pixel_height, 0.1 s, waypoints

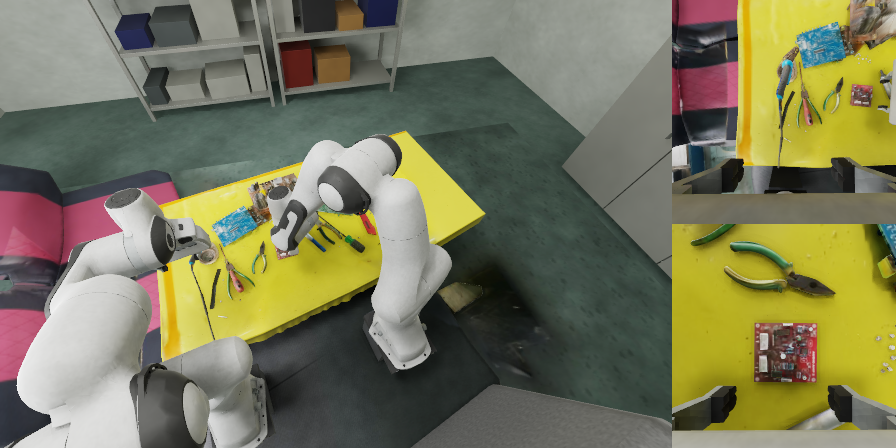R -187 990 642, 1 100 0, -33 0 95, 78. L -448 742 405, -1 100 1, 91 0 42, 78. Camera 1056, 0 81 59, 100 0 0

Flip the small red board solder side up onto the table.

R289244035499501500500
